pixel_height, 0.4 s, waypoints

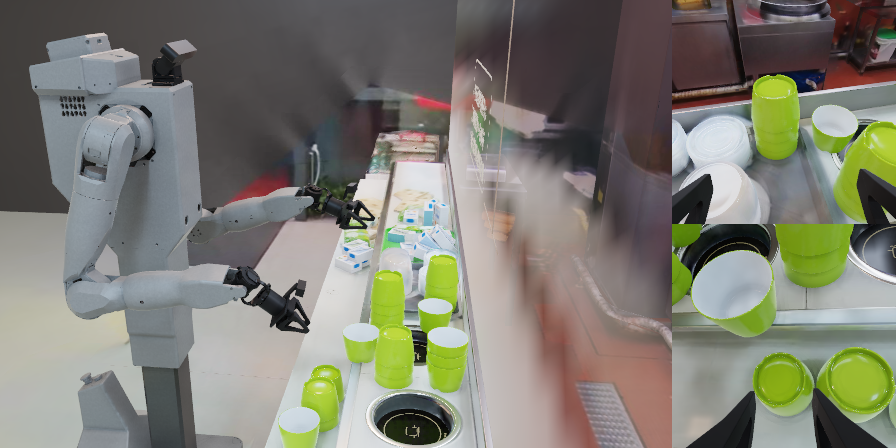R -84 852 1521, 76 64 6, -6 16 -99, 36. L 105 705 1952, 89 32 -32, -34 -1 -94, 89. Base. Camera 989, 0 34 94, 100 0 0

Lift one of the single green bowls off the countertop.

R305326137499500500501 L368222284500499501500 B520505500
